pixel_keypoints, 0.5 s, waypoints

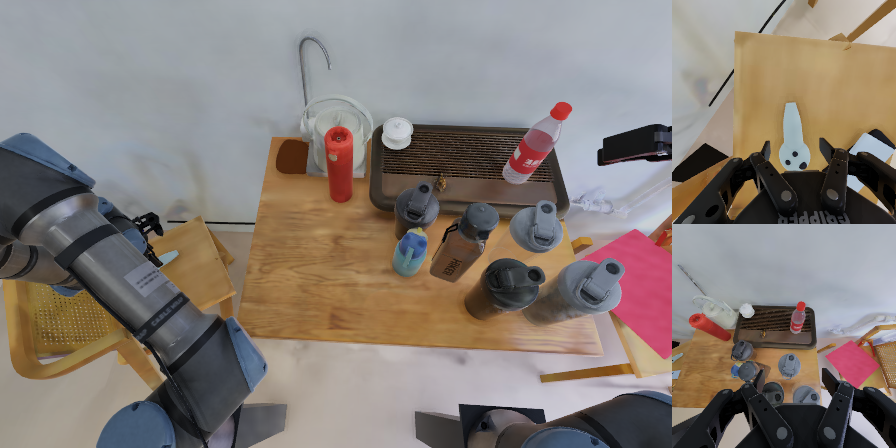R 382 -85 420, 6 -1 100, 100 0 -6, 87. L -624 114 1141, 4 50 87, 63 66 -41, 78. Camera 769, -4 -46 -88

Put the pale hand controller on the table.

L308534532332568532321544526
